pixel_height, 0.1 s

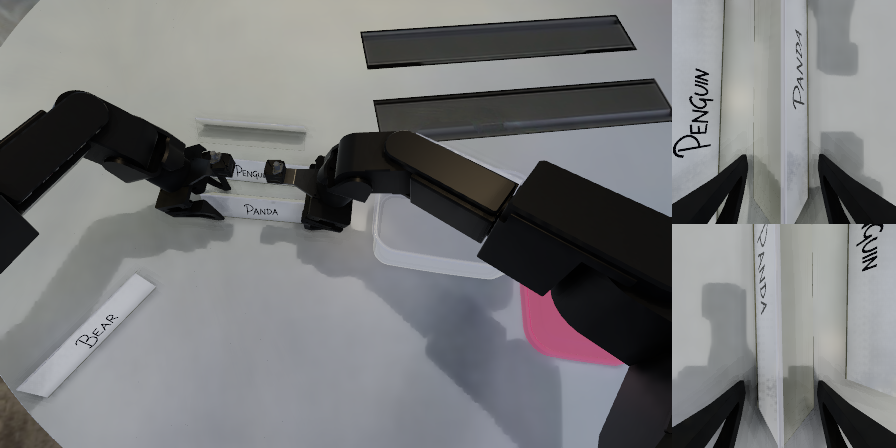R -30 547 253, -39 92 3, 10 1 99, 56. L -189 544 268, 46 89 -4, -8 0 -100, 54. Camera 562, 2 92 39, 100 -2 0

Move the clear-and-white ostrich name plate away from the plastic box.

R312208030501499501501 L220200026499501501502
